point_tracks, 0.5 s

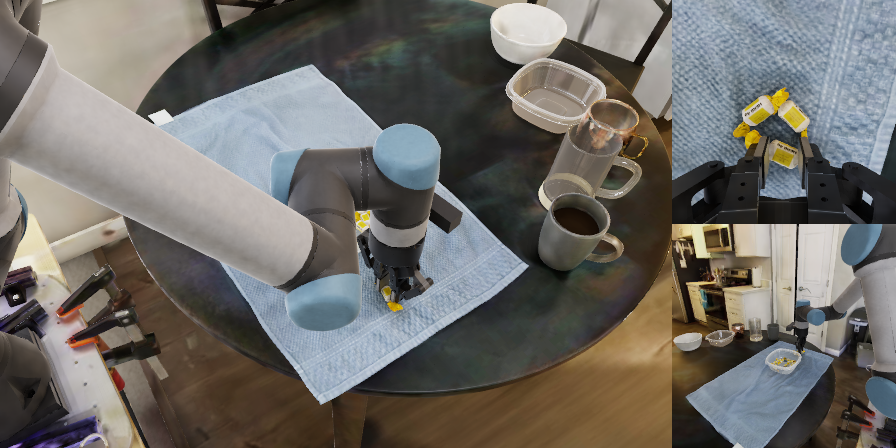R 82 97 858, 0 62 79, 68 57 -45, 21. Camera 768, 0 -62 -79
0: (396.3, 240.7, 0.763)
1: (380.3, 278.9, 0.867)
2: (399.9, 295.8, 0.848)

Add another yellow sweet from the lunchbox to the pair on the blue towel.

0: (395.7, 242.6, 0.766)
1: (376.7, 277.6, 0.873)
2: (402.5, 300.2, 0.848)
